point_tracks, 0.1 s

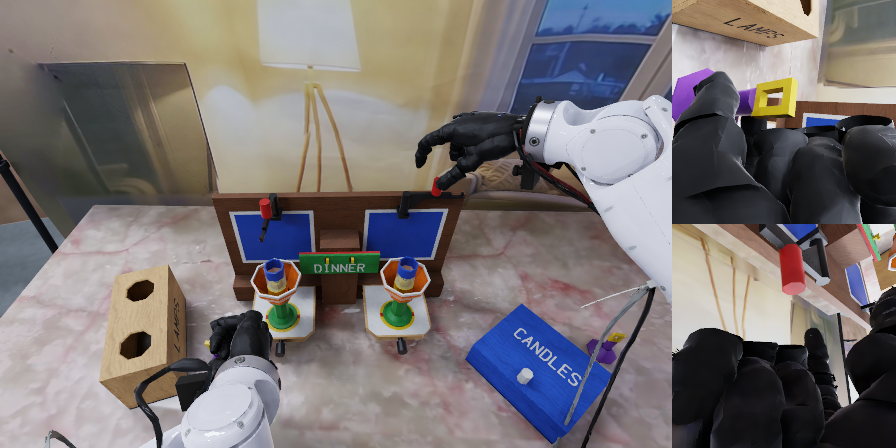R 160 -84 591, -66 67 33, 34 66 -67, 39, tips -21 -126 181, -18 -177 185, -18 -134 104, -4 -136 98, 14 -135 95. L -178 208 577, -50 56 66, 15 -70 70, 10, tips 19 142 190, 15 164 178, 1 131 108, 14 131 99, 30 132 94. Camera 723, 0 -71 -70
0: (494.5, 115.1, 0.552)
1: (425.7, 162.2, 0.611)
2: (444.6, 182.6, 0.571)
3: (-0.021, -0.126, 0.181)
4: (-0.018, -0.177, 0.185)
5: (-0.018, -0.134, 0.104)
6: (-0.004, -0.136, 0.098)
7: (0.014, -0.135, 0.095)
10: (249.3, 327.0, 0.497)
11: (227.0, 346.4, 0.587)
12: (220.2, 364.3, 0.566)
13: (0.019, 0.142, 0.190)
14: (0.015, 0.164, 0.178)
15: (0.001, 0.131, 0.108)
16: (0.014, 0.131, 0.099)
17: (0.030, 0.132, 0.094)

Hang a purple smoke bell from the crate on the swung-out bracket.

0: (494.3, 115.2, 0.552)
1: (425.7, 162.4, 0.611)
2: (444.5, 182.7, 0.571)
3: (-0.021, -0.125, 0.182)
10: (268.5, 292.3, 0.498)
11: (240.6, 314.6, 0.587)
12: (237.0, 326.2, 0.575)
14: (0.015, 0.165, 0.178)
